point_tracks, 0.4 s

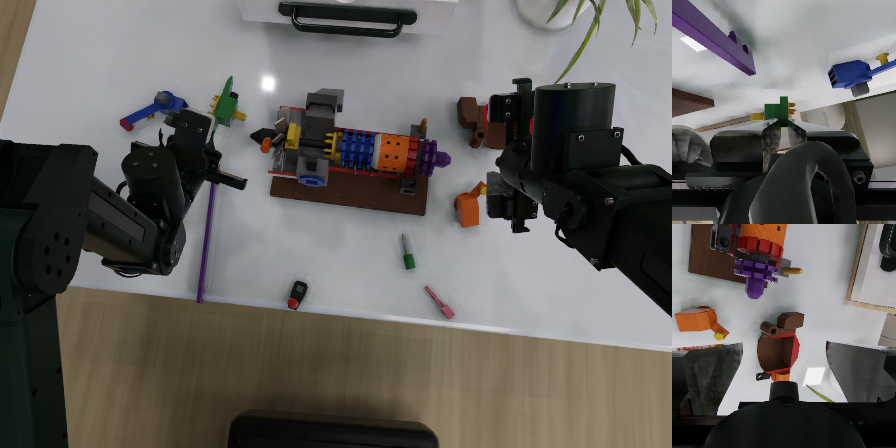R 198 -97 603, -7 -34 94, -8 -94 -34, 70. L -206 -139 764, 15 -70 69, -93 -33 -13, 8. Camera 773, 0 -24 -97
0: (537.6, 169.0, 0.491)
1: (492.2, 181.3, 0.619)
2: (494.4, 110.9, 0.588)
10: (178.5, 185.8, 0.681)
11: (198.6, 133.9, 0.763)
12: (215.6, 140.1, 0.766)

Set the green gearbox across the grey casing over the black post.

0: (537.7, 169.0, 0.491)
1: (492.3, 181.5, 0.619)
2: (494.5, 110.7, 0.588)
10: (177.4, 183.6, 0.676)
11: (200.0, 131.6, 0.757)
12: (212.2, 136.1, 0.759)
